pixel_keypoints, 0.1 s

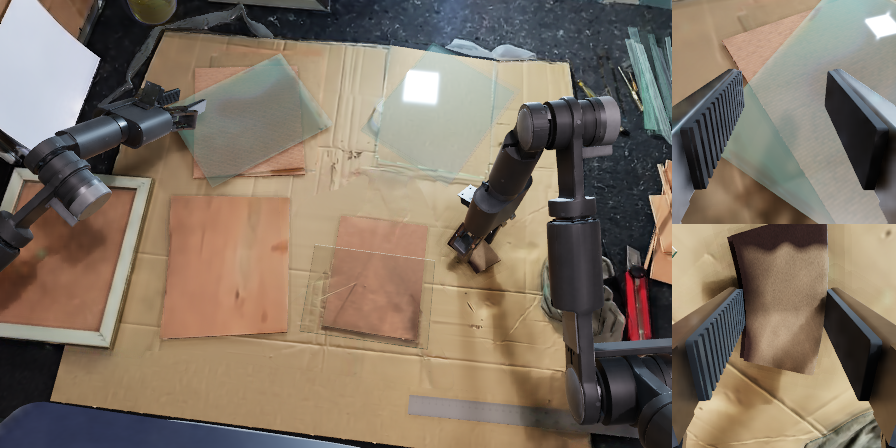R 227 36 1029, 0 44 90, 78 -57 28, 44. L -261 -216 1110, 35 -38 86, 90 39 -19, 45. Camera 975, 0 -44 -90

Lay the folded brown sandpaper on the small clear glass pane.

R655478489626543492652512490 L312341500369328500336306500
